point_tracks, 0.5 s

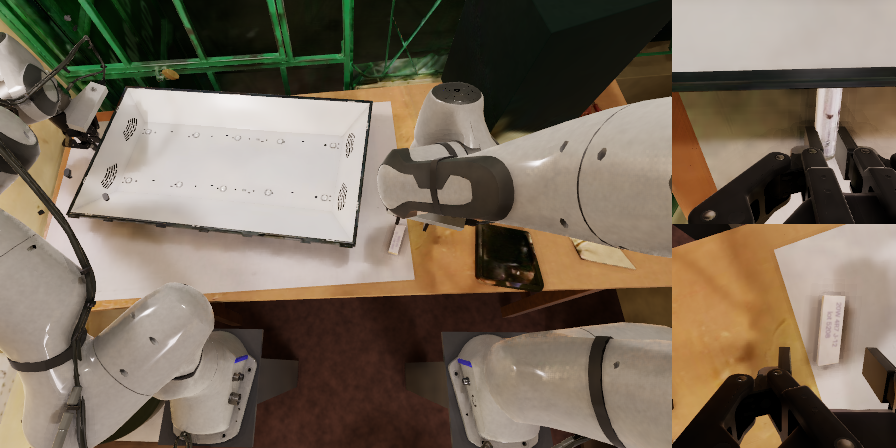R 170 -3 783, -1 54 84, -96 -24 15, 58. L -687 -229 1002, 0 39 92, -17 91 -39, 18. Camera 833, -4 -37 -93
0: (423.1, 189.5, 0.682)
1: (429.1, 226.9, 0.777)
2: (394.4, 218.7, 0.789)
10: (67.4, 116.3, 0.892)
11: (94.2, 149.9, 0.995)
12: (99.9, 139.1, 1.010)

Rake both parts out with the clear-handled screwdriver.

0: (409.7, 199.2, 0.723)
1: (413.9, 235.7, 0.815)
2: (385.0, 227.9, 0.825)
10: (53.7, 151.3, 0.845)
11: (85.0, 179.0, 0.953)
12: (88.3, 172.7, 0.961)
